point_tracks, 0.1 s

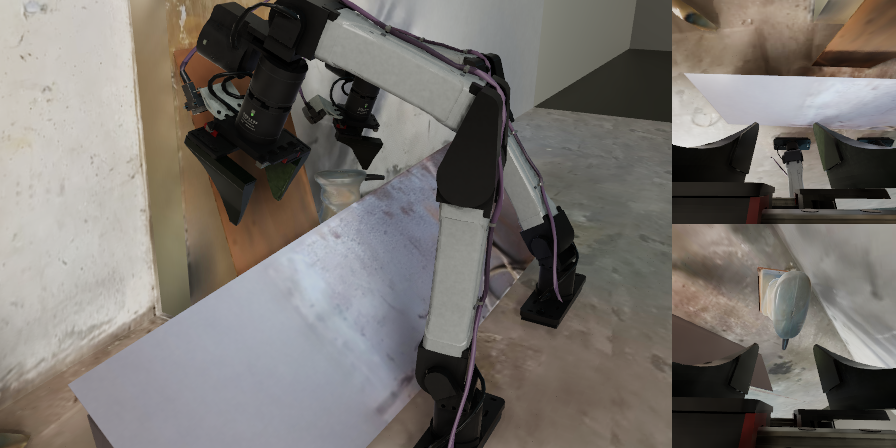R 48 -157 1490, -30 79 54, -24 -61 76, 87. L -107 -31 892, -39 71 58, 52 -35 78, 87. Camera 631, -1 -92 -39
0: (376.3, 103.9, 1.425)
1: (364.6, 165.6, 1.449)
2: (351.8, 139.7, 1.530)
10: (286.5, 127.3, 0.822)
11: (278.4, 187.6, 0.934)
12: (228.5, 214.2, 0.850)

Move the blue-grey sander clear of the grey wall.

0: (368.9, 106.4, 1.434)
1: (360.0, 167.8, 1.462)
2: (343.7, 141.0, 1.538)
